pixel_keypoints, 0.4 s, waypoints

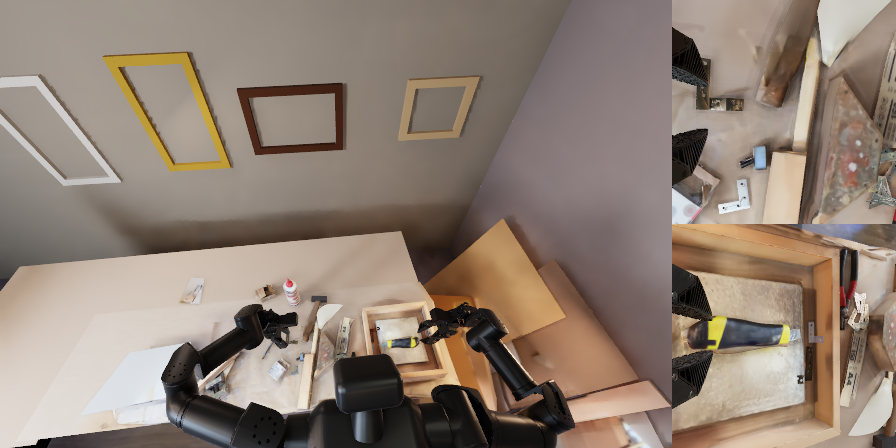R 366 484 1172, -53 59 61, -6 -75 66, 29. L -223 522 1233, 27 63 72, 5 74 -67, 40. Camera 1336, -2 -66 -75

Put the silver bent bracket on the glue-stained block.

R605652500586673504583660497 L440655504451677507452662500
